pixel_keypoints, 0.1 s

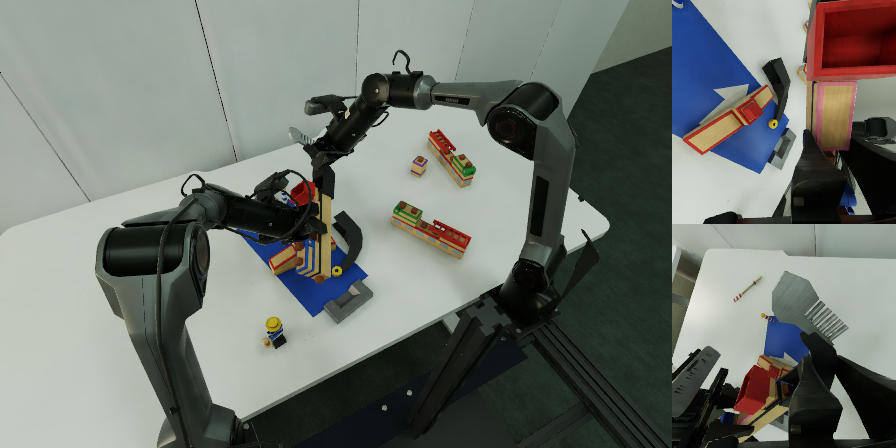R -31 -140 899, -52 47 71, 63 -35 70, 33. L -42 14 819, 71 20 68, 69 -38 -62, 31. Camera 804, 0 -63 -78

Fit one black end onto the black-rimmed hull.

R514357505481415512488412487 L431492500483507512476513488
